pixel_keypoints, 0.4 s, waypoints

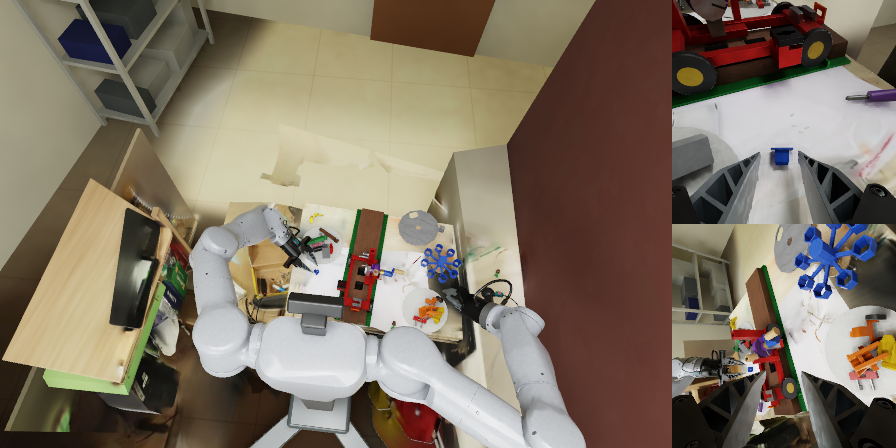R 338 215 1184, -49 -19 85, 53 71 46, 27. L -86 160 1428, 63 68 37, -54 73 -41, 29. Camera 1355, 2 -48 -88

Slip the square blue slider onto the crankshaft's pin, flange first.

R642627500608599502612612498 L457536503474578501483558504
